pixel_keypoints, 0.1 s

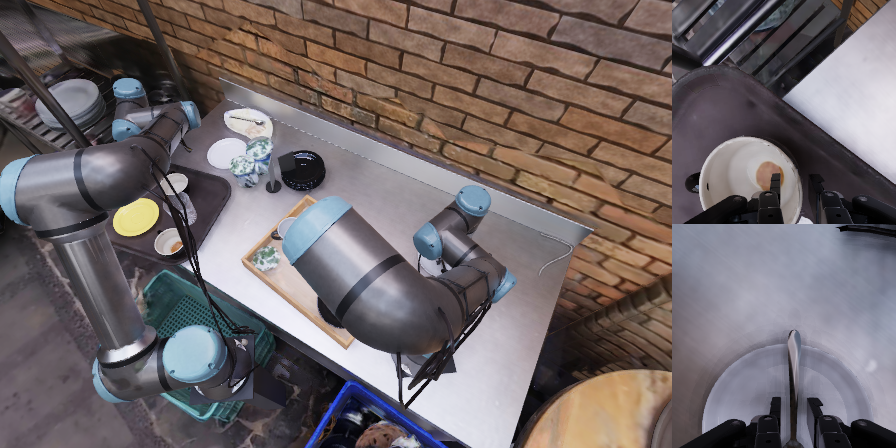R 319 105 1064, 3 52 86, -99 12 -4, 24. L -624 -204 1239, -16 55 82, 94 -16 30, 27. Camera 1000, -2 -51 -86

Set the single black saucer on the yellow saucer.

R617522493612550494601552494 L311371494327409493315411496
